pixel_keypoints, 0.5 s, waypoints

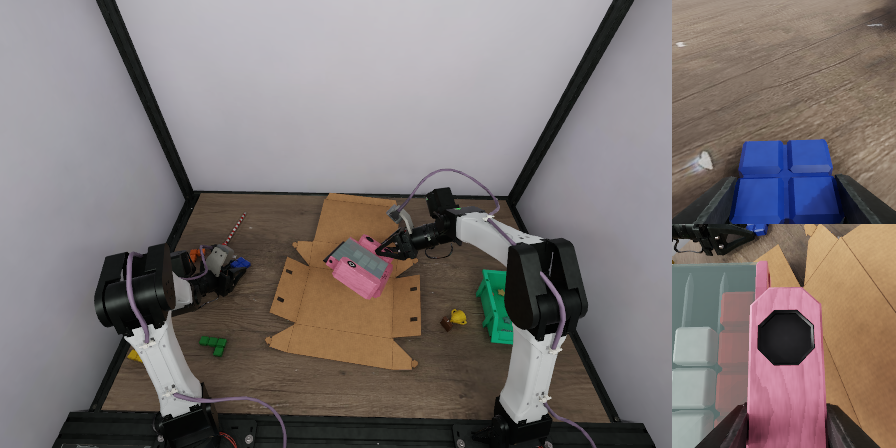R 119 66 855, -86 29 41, 34 -25 90, 30. L -287 125 952, 52 -25 82, 82 41 -39, 42. Camera 804, 1 -68 -73

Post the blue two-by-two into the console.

R582516496542547528543540493 L367588501408570503397558498
